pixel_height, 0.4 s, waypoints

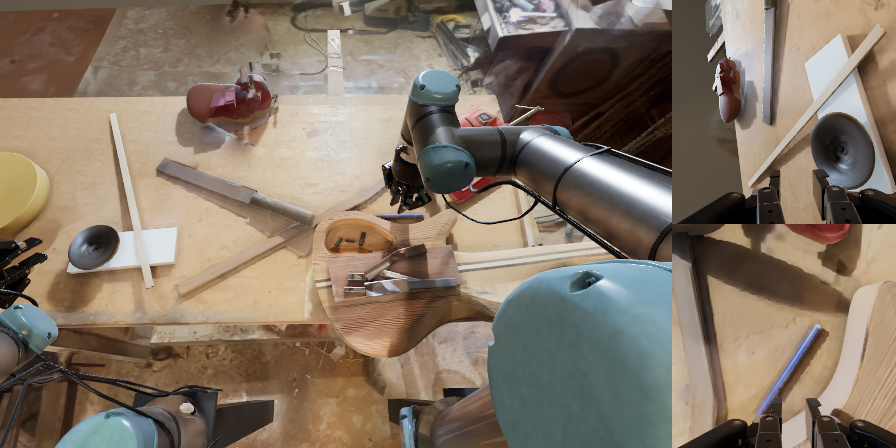R 156 681 391, -2 99 -12, 57 -9 -82, 22. L -555 591 235, 17 57 80, -12 82 -56, 30. Camera 757, 1 90 45, 100 -1 0

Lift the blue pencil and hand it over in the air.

R408201070501565507499 L034251166500500500499
